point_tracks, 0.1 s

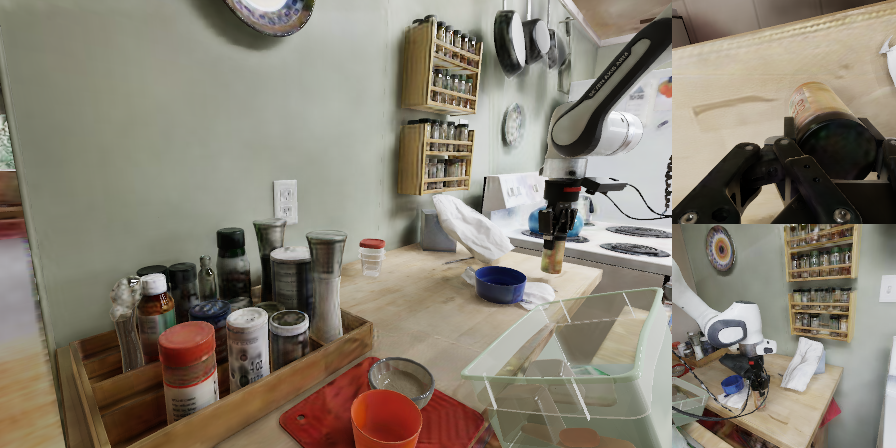R 563 53 840, -2 98 17, -87 7 -49, 48. Camera 310, 1 -98 -19
0: (560.7, 198.2, 0.819)
1: (561.3, 243.3, 0.856)
2: (547.0, 246.0, 0.823)

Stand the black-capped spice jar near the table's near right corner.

0: (559.4, 202.8, 0.831)
1: (555.8, 247.6, 0.861)
2: (550.2, 249.0, 0.846)
